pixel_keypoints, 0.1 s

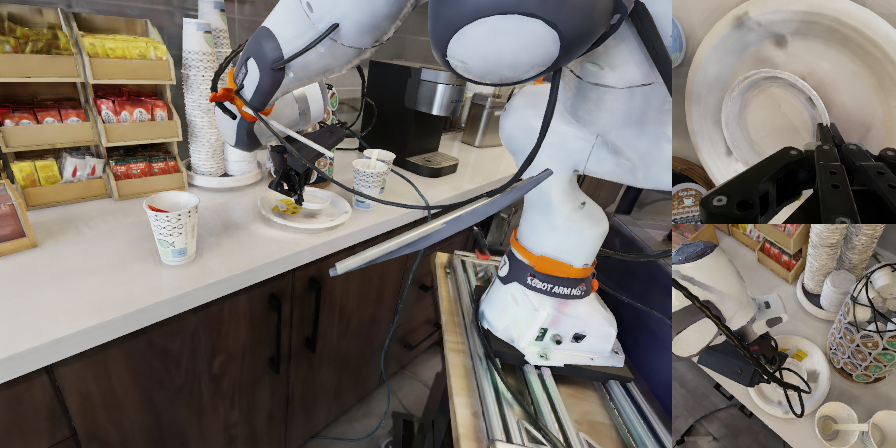R -85 -55 830, 12 72 68, -62 59 -51, 2. Camera 397, 9 -88 -47

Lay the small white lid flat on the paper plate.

R453409511466471507461476511
